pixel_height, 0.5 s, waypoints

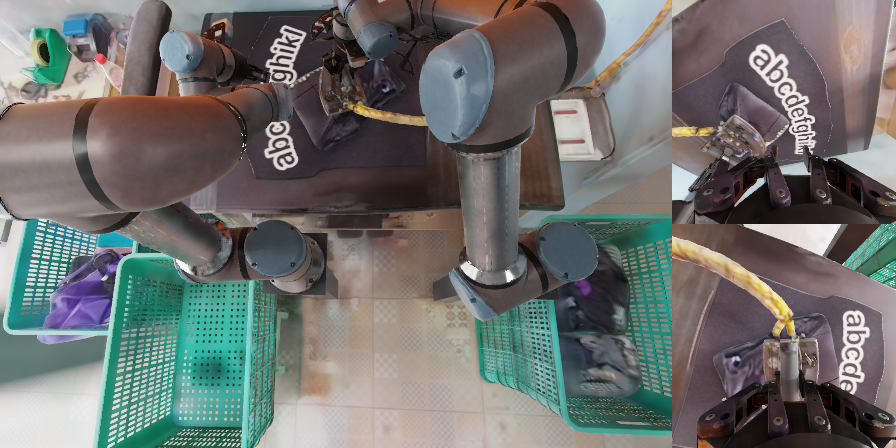R -44 880 676, -10 99 0, -95 -10 -29, 31. L -273 794 630, 21 85 49, -92 0 39, 44. Camera 1036, -8 96 26, 100 8 0

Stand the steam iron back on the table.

R345074161501500500470 L258074241500500500499
